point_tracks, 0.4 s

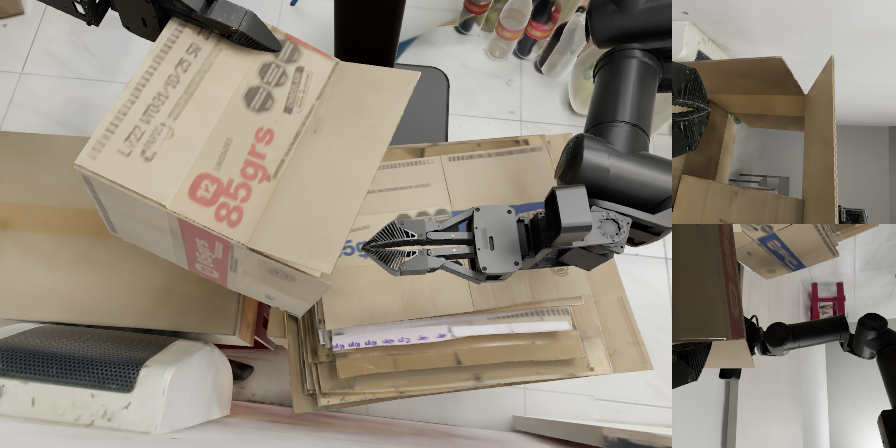R -73 -194 543, 93 37 10, 19 -24 -95, 2. L 42 30 580, -100 4 7, -2 -95 32, 0. Camera 944, 0 -33 -95
0: (166.2, 4.7, 0.531)
1: (269.4, 54.8, 0.554)
2: (270.8, 43.2, 0.532)
10: (474.2, 245.4, 0.572)
11: (370.9, 241.0, 0.583)
12: (371.5, 257.3, 0.577)

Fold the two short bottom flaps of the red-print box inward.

0: (166.4, 4.6, 0.532)
1: (269.6, 54.2, 0.553)
2: (270.8, 43.8, 0.534)
10: (469.1, 298.9, 0.554)
11: (362.5, 293.2, 0.565)
12: (363.1, 310.6, 0.559)
